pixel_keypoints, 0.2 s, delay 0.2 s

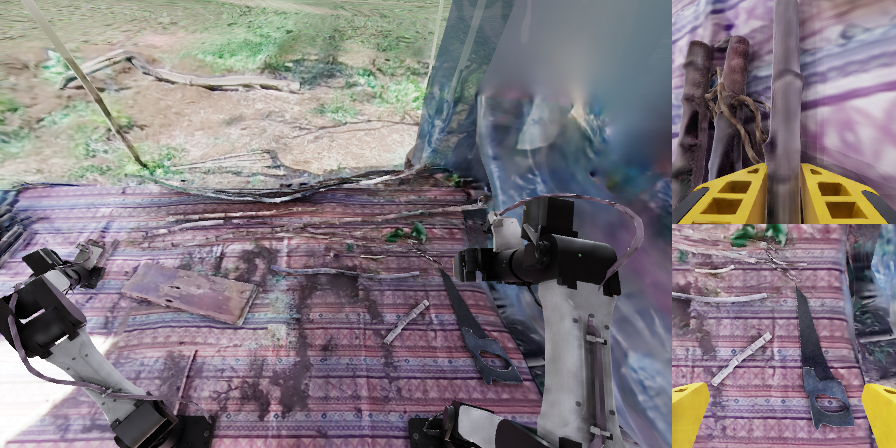R 319 93 613, 0 18 98, 100 1 0, 94. L -806 151 958, -25 -6 97, 91 32 26, 16. Camera 838, 0 -64 -77

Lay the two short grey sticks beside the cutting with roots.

R683561500 L237578498264565496258563501
